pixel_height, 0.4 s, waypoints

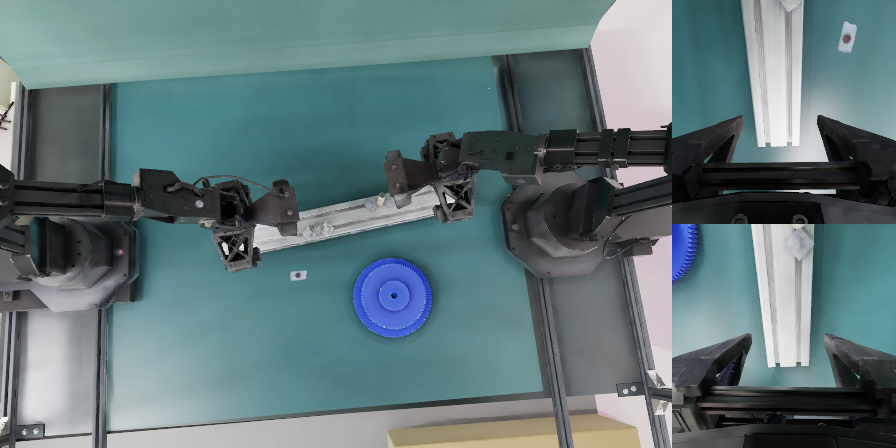R 179 904 256, -7 100 1, -18 -2 98, 73. L -170 907 176, 11 99 1, 20 -2 -98, 73. Camera 989, -1 98 21, 100 1 0

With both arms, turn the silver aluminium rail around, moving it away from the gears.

R435193066500500498501 L251234073500499503500
